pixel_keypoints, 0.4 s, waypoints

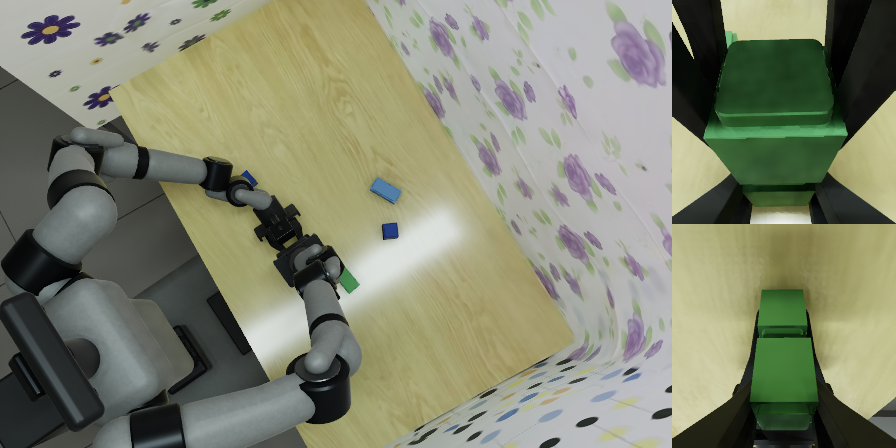R -84 57 1437, -21 -18 96, -82 56 -8, 31. L -84 62 1497, 50 78 37, -83 56 -6, 31. Camera 1512, 0 -12 -99

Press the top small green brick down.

R470561504468533503453549504 L431478501454550501468535501
